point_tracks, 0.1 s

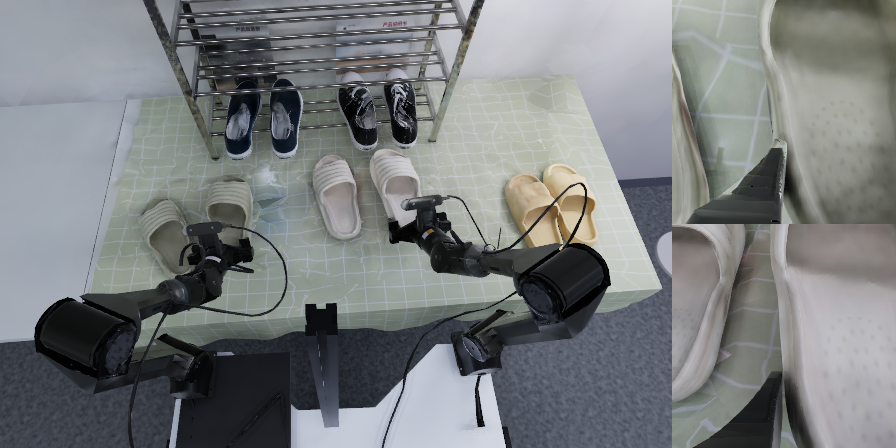R 180 -10 957, -17 -33 93, 98 -18 12, 88. L -254 45 932, 0 -33 94, 99 -12 -4, 81. Camera 907, 0 -47 -88
0: (429.0, 237.9, 0.846)
1: (388.5, 223.8, 0.951)
2: (430.8, 216.0, 0.963)
10: (214.2, 264.9, 0.819)
11: (249.9, 240.6, 0.929)
12: (208.4, 245.4, 0.934)

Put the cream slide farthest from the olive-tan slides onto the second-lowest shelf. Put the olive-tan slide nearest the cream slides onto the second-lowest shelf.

0: (436.1, 238.4, 0.829)
1: (401.0, 222.2, 0.934)
2: (427.9, 216.3, 0.943)
10: (212.7, 261.9, 0.806)
11: (243.5, 237.9, 0.914)
12: (218.2, 239.0, 0.919)
